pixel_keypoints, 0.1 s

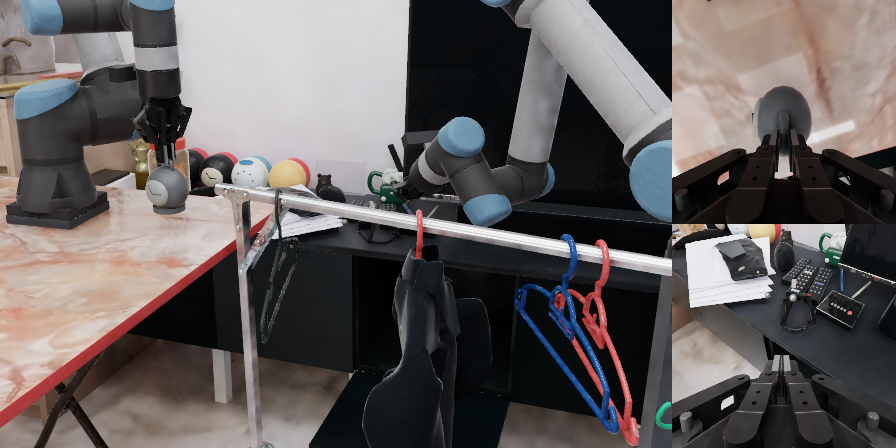R 153 -55 1661, -26 35 90, 94 -11 31, 1. L -309 -128 1433, 1 94 34, 58 -29 76, 8. Camera 1213, 0 -95 -32

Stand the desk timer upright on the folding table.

R593426500568462501576460500 L322303502332399500323403504
